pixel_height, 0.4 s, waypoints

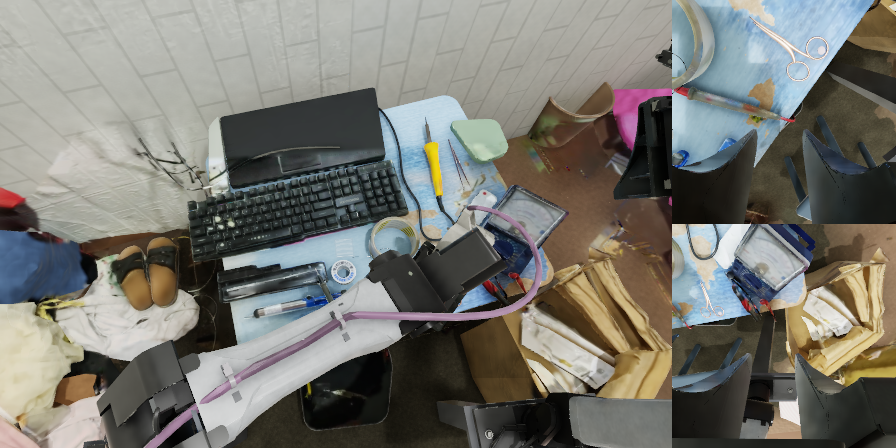R 364 388 219, -3 92 39, 100 0 8, 35. L 148 605 129, 38 87 31, 76 -10 -64, 38. Camera 697, 0 92 40, 100 0 0

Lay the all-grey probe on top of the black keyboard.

R637186309500500500501 L382294105481444506499
